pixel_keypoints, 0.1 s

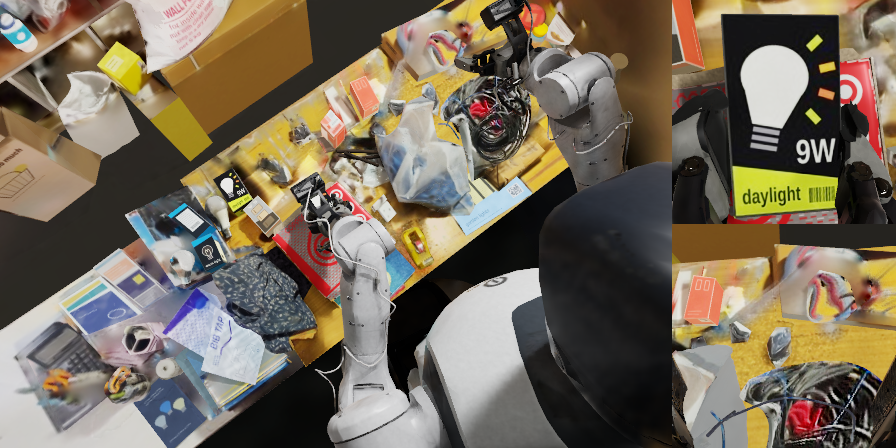R 297 -367 895, -41 -57 71, 85 -51 8, 120. L -36 -40 1031, -36 -35 86, 82 -56 11, 60. Camera 1129, -1 -21 -98

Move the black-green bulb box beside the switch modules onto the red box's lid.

L505509503495473501478490504
